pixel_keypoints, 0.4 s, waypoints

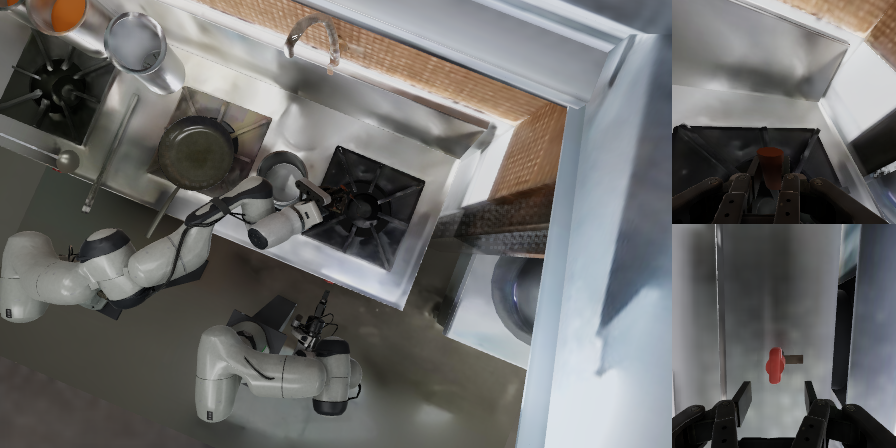R -39 293 1535, 36 -93 3, -6 -5 -100, 54. L 27 -108 1196, 71 -42 57, 70 55 -46, 23. Camera 1383, 0 -6 -100

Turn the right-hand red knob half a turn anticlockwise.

R478642501488600503488604503 L483473502511454504507450495
